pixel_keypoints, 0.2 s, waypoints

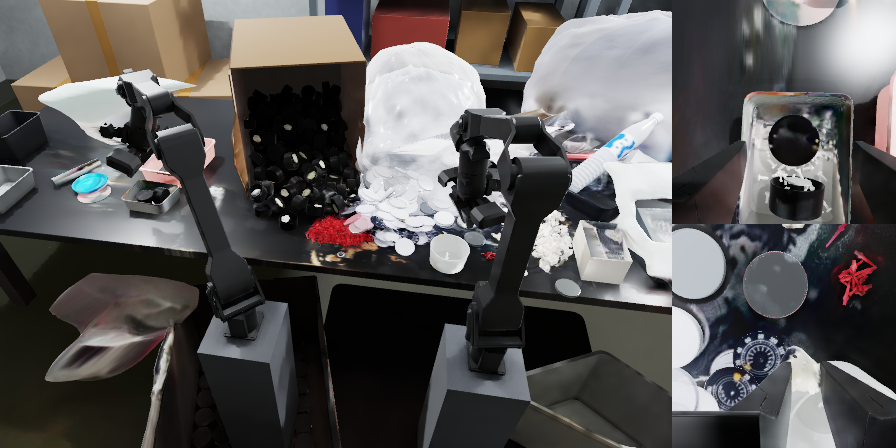R 293 -6 976, 12 75 65, 28 60 -75, 12. L -492 -140 1081, -42 63 66, 18 -65 74, 53. Camera 714, 0 -76 -65

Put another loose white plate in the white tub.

R627445472616506473624515481 L308360500311403502293429497
